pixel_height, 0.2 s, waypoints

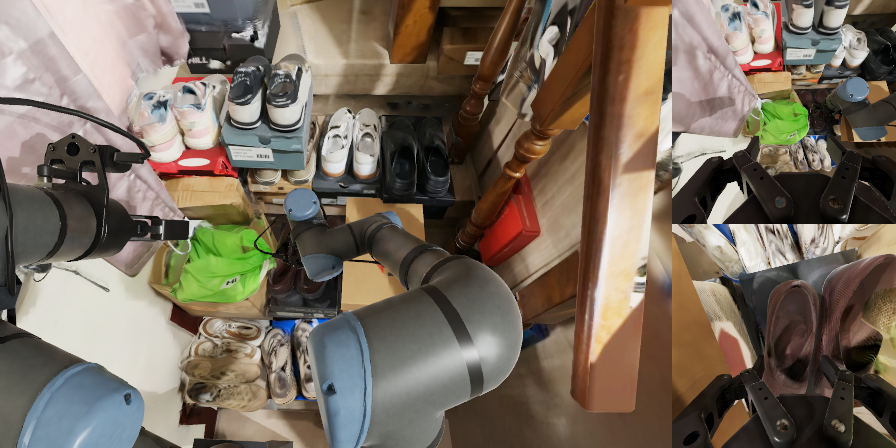R -79 913 419, 3 100 6, -97 1 25, 76. L -290 461 261, 2 88 48, 100 1 -6, 88. Camera 1355, -2 87 50, 100 2 0

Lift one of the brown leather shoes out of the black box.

R318262374500500499500
